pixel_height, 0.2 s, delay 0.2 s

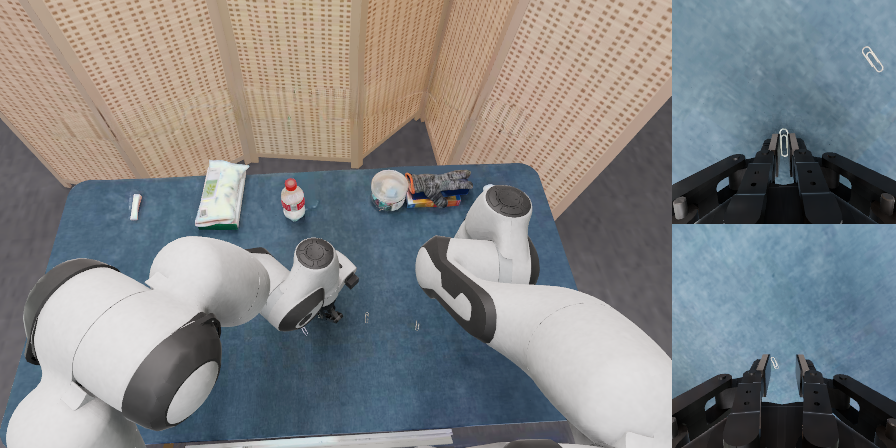R 270 898 363, 0 100 0, 84 1 -55, 24. L -24 1051 340, 2 100 -1, 71 -2 -71, 9. Camera 1084, 1 87 49, 100 -1 0

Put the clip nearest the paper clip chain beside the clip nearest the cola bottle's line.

L323310026501499502499
